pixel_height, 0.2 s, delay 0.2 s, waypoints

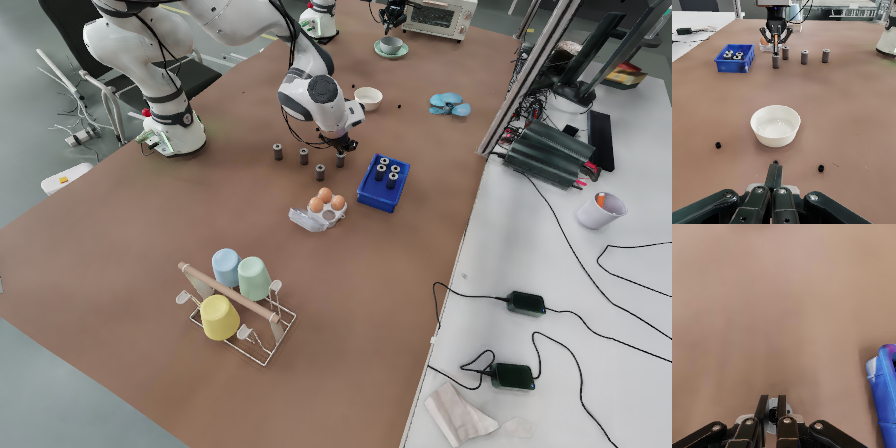R 59 698 808, 20 87 45, 91 0 -41, 11. L 254 568 1429, -32 50 -81, -93 0 37, 0. Camera 769, 5 82 58, 100 -6 0

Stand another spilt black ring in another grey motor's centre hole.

R341150070501499500539 L387031201500500500501
